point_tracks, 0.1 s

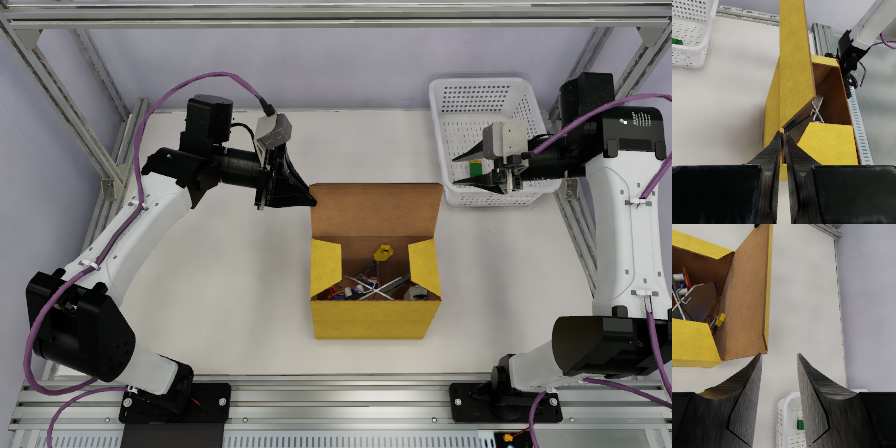R 189 -81 722, -91 4 42, -2 -100 6, 30. L -41 -45 785, 98 15 15, 0 71 -71, 3. Camera 954, -1 -51 -86
0: (545.3, 163.3, 0.672)
1: (460.1, 187.1, 0.720)
2: (459.0, 154.9, 0.723)
10: (238.4, 184.8, 0.767)
11: (310.9, 201.4, 0.777)
12: (311.5, 192.4, 0.793)

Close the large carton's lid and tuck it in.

0: (543.1, 169.5, 0.673)
1: (458.1, 192.2, 0.722)
2: (457.3, 159.9, 0.725)
10: (238.6, 182.3, 0.769)
11: (310.8, 198.5, 0.782)
12: (311.2, 190.4, 0.796)
